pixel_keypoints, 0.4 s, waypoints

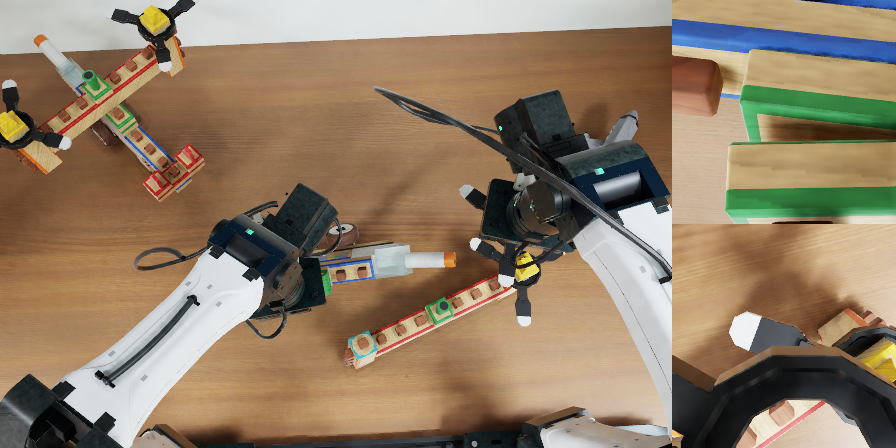R 225 2 702, 7 14 99, 97 21 -9, 55. L -55 103 782, 9 31 95, 98 -21 -2, 13. Camera 893, -1 -36 -93

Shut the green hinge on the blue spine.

R706480499664499497692506502 L445539491473584485459588486
